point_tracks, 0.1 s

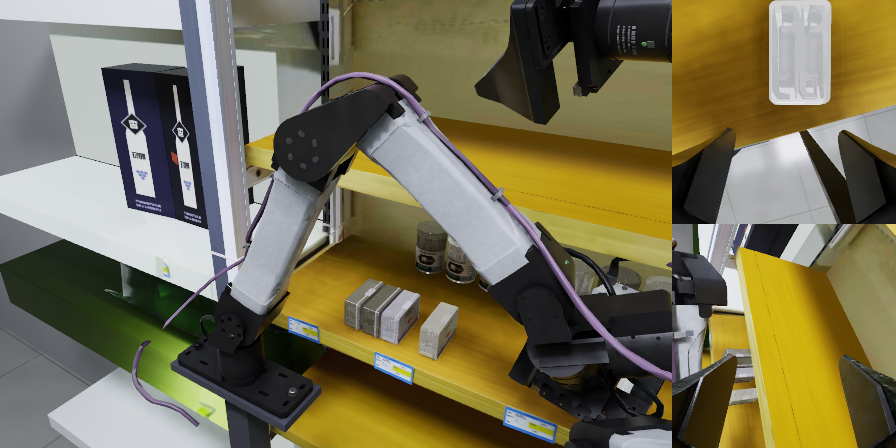R 163 -153 454, -62 -29 72, 66 -69 30, 83. L 297 220 607, 56 39 73, 65 34 -68, 86. Camera 499, 0 -90 -43
0: (659.8, 62.9, 0.367)
1: (482.5, 89.4, 0.439)
2: (546.0, 22.7, 0.469)
10: (557.7, 390.6, 0.519)
11: (626.8, 432.1, 0.571)
12: (540.4, 381.0, 0.643)

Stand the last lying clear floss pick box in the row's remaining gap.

0: (659.8, 63.0, 0.367)
1: (482.3, 89.7, 0.439)
2: (546.2, 22.8, 0.470)
10: (560.0, 391.2, 0.519)
11: (630.1, 431.9, 0.570)
12: (542.5, 380.9, 0.643)
